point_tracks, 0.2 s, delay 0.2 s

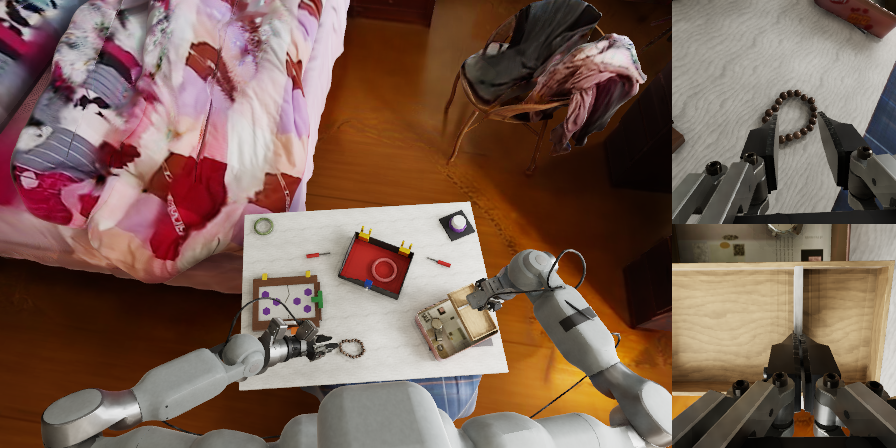R 398 234 1285, -18 40 90, -40 -87 30, 5. L -10 337 1241, 70 11 71, 60 46 -66, 26. Camera 1391, -1 -44 -90
0: (491.5, 293.1, 1.177)
1: (473.3, 307.3, 1.281)
2: (469.2, 299.5, 1.289)
10: (300.8, 346.2, 1.156)
11: (337.5, 347.8, 1.226)
12: (327.9, 337.4, 1.256)

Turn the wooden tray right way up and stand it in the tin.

0: (491.6, 293.1, 1.178)
1: (474.2, 306.8, 1.283)
2: (470.7, 300.6, 1.290)
10: (308.8, 355.0, 1.143)
11: (341.6, 355.8, 1.224)
12: (331.5, 344.1, 1.250)
